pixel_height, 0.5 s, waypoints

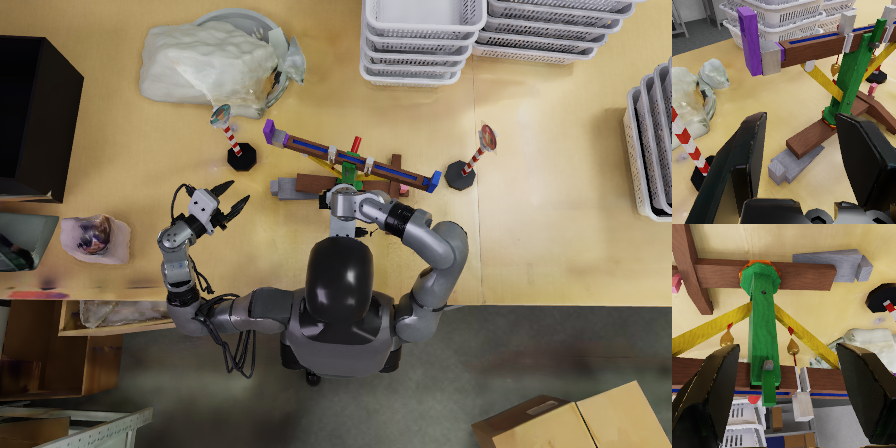R 9 1072 297, -6 94 33, -100 -8 4, 59. L -207 1065 304, 68 25 69, 71 0 -70, 41. Camera 1340, 0 98 22, 100 0 0

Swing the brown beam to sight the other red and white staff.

done
